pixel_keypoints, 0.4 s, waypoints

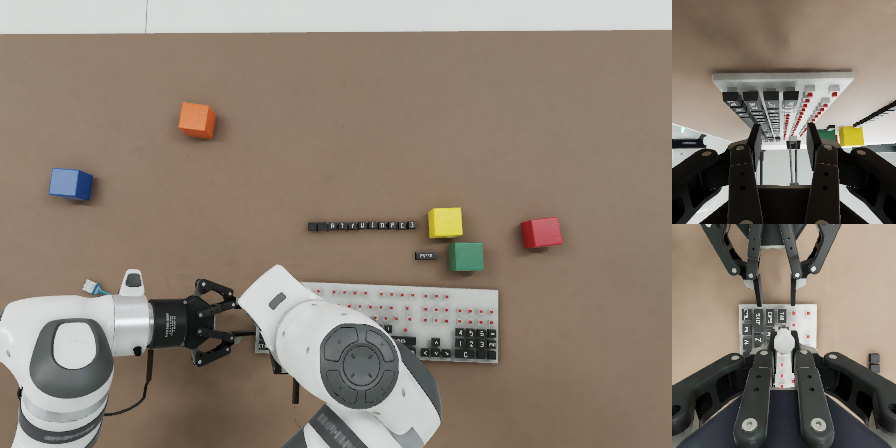R -95 146 707, -34 9 94, 4 -99 11, 15. L -150 163 790, 82 7 57, 3 -100 9, 41. Camera 867, 0 -11 -99

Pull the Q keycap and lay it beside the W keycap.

R460659501439654502440634500 L359639483431608486428668482
